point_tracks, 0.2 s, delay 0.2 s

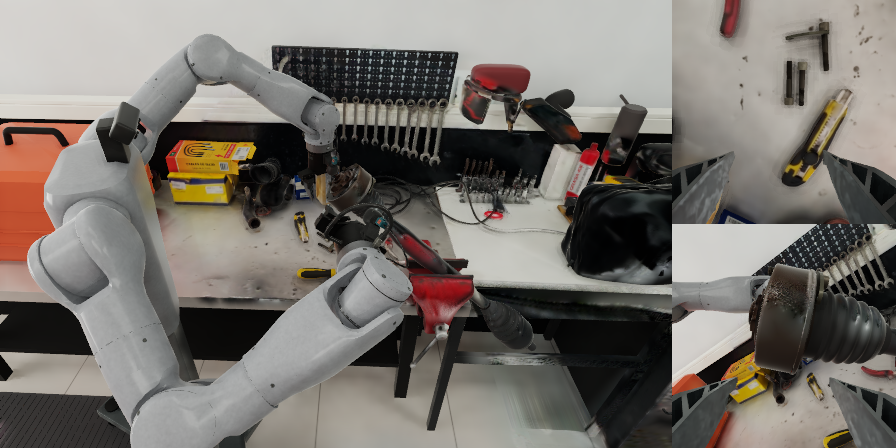R 14 -16 809, -14 -48 87, 82 44 38, 65. L -52 -94 1280, 0 81 59, -76 38 -53, 63. Camera 808, 0 -81 -59
0: (354.5, 248.1, 0.705)
1: (325.1, 205.7, 0.793)
2: (360.6, 225.2, 0.825)
10: (318.1, 158.5, 1.210)
11: (308.3, 198.3, 1.258)
12: (329.3, 189.0, 1.302)

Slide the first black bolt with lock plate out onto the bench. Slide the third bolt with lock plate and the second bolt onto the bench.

0: (372.9, 227.5, 0.691)
1: (348.0, 180.3, 0.775)
2: (377.2, 208.5, 0.812)
10: (318.1, 158.5, 1.210)
11: (308.3, 198.3, 1.258)
12: (329.4, 189.0, 1.302)
